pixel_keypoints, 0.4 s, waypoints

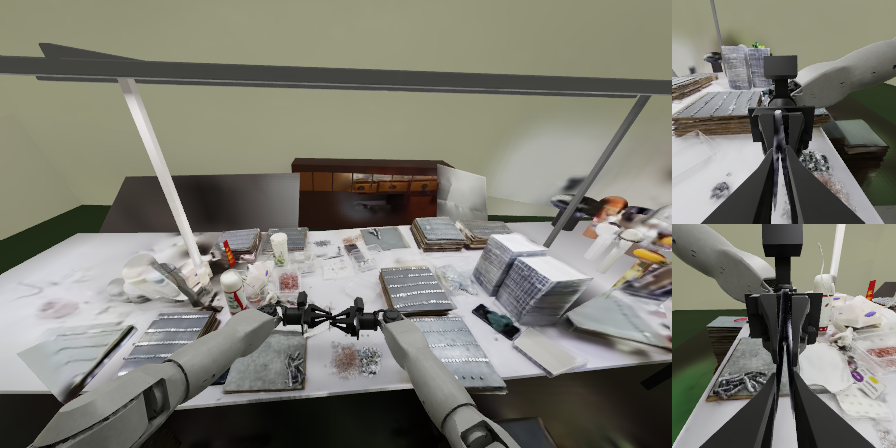R -11 346 762, -100 -1 -1, -1 -51 86, 15. L -25 322 749, 100 1 3, 2 51 -86, 11. Base. Camera 828, 2 -86 -52

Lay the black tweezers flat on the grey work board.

R530644500497655488497634512 L459637500493641506493633494
